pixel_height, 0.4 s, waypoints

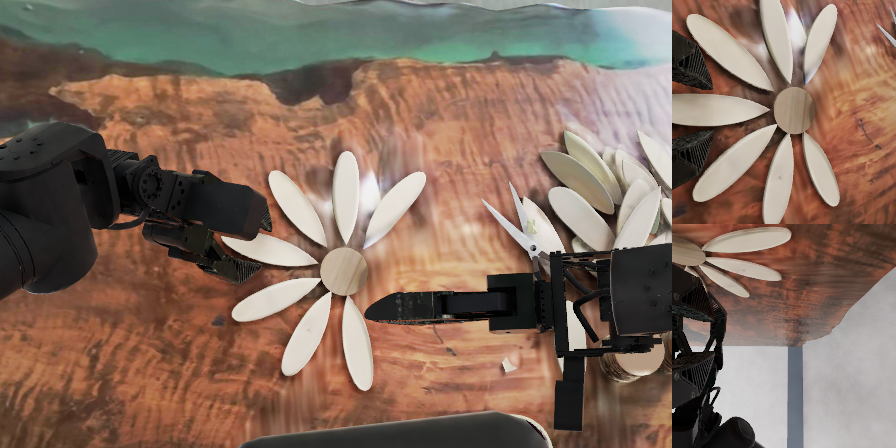R 41 1067 80, -97 25 -3, -25 -97 0, 29. L -88 1175 163, 49 86 -13, -26 0 -97, 40. Camera 1187, 0 99 16, 100 0 0

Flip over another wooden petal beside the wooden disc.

R376311120500500500501 L259250030500490498501
